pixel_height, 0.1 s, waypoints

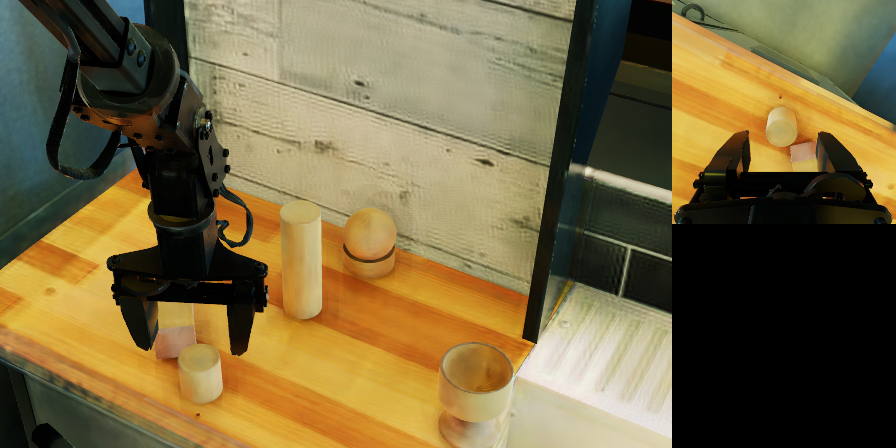R -94 470 505, 0 100 2, -100 0 7, 55. Camera 524, 0 61 80, 100 0 0

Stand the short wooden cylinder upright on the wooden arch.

R196327055500500500501
